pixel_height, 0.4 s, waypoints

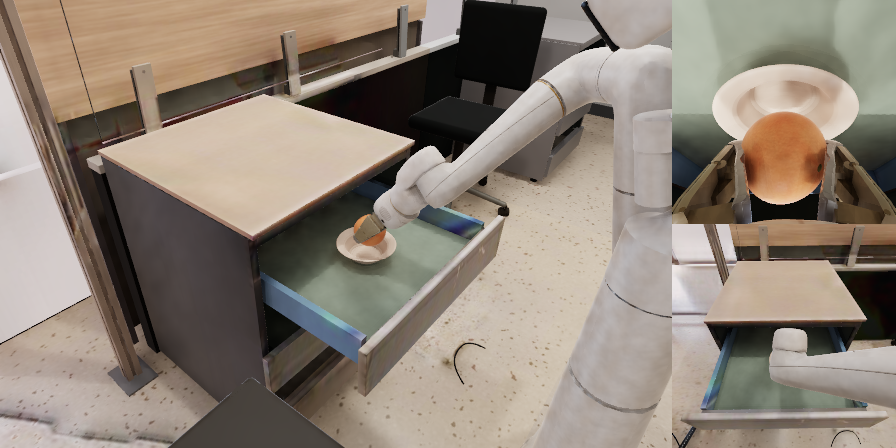R 89 665 960, -44 82 37, -64 0 -77, 71. Camera 1313, 0 56 83, 100 0 0

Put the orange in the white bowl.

R367240616500500499460
